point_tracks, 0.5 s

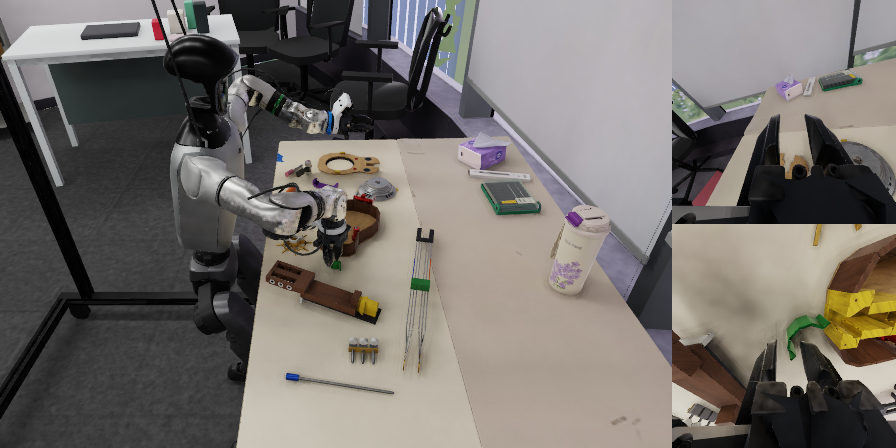R -7 85 1142, 0 81 59, 55 -49 67, 26. L 95 -288 1398, 97 -2 26, 17 79 -59, 27. Camera 768, 0 -81 -59
0: (332.4, 218.4, 1.072)
1: (327.3, 265.4, 1.127)
2: (338.2, 254.8, 1.158)
10: (328.5, 122.4, 1.367)
11: (370.8, 129.4, 1.384)
12: (367.2, 118.4, 1.412)

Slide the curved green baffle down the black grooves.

0: (332.1, 219.0, 1.073)
1: (327.5, 265.7, 1.129)
2: (337.5, 255.8, 1.158)
10: (328.5, 122.4, 1.367)
11: (370.8, 129.5, 1.384)
12: (367.2, 118.3, 1.413)
